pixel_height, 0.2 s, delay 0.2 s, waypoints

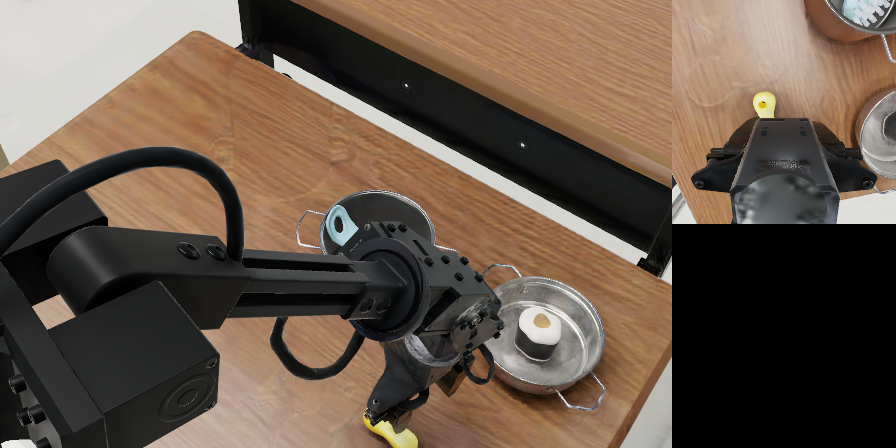R 61 556 269, -4 100 7, 79 -1 61, 39. Camera 610, 0 79 61, 100 0 0

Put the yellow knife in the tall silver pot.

R397401048495497497499
